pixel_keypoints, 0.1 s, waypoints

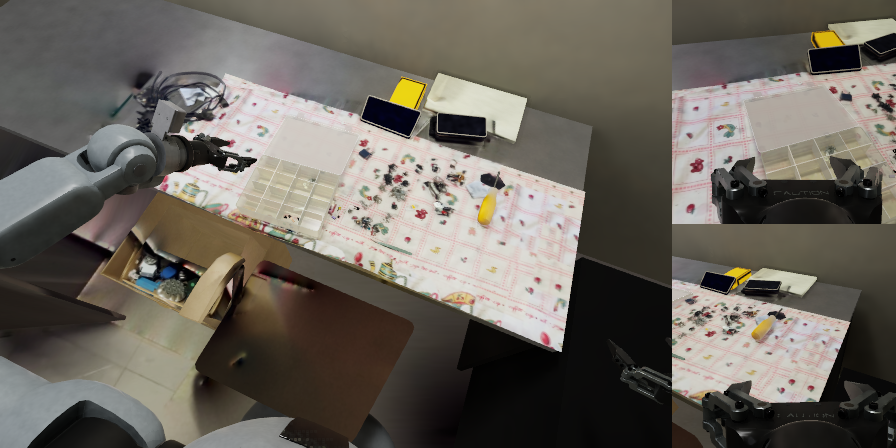R 508 194 624, -3 -47 88, 100 -2 2, 101. L -218 -166 852, 43 -19 88, 81 51 -28, 84. Camera 879, 0 -45 -89

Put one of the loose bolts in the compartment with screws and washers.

L402409525449422529419396523
